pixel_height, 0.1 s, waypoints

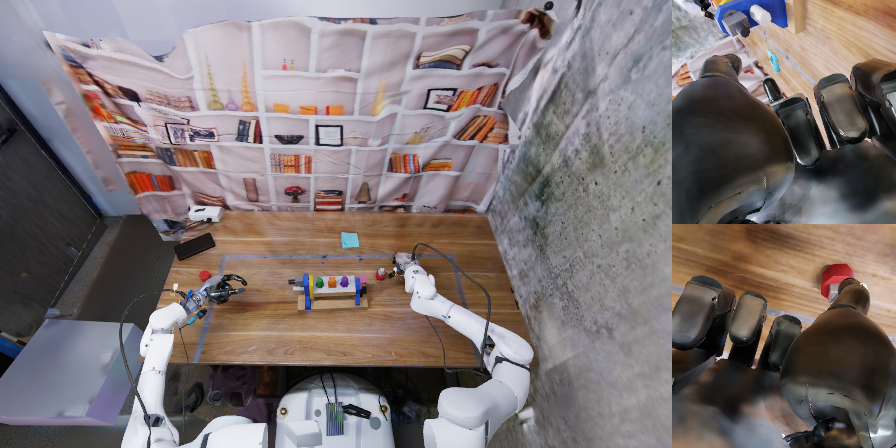R 256 1203 717, -44 88 19, -42 -1 -91, 60, tips 37 -132 242, 39 -204 241, 36 -146 143, 59 -145 137, 72 -151 119. L -313 1102 580, 98 21 0, -12 56 82, 29, tips -44 154 224, -43 194 222, -21 159 126, 2 160 127, 18 171 111. Camera 1289, 1 78 62, 100 -2 0

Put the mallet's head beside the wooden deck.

R392270079500500500502t500499500i500500500m500500500 L244287187499501500501t500501500i500500500
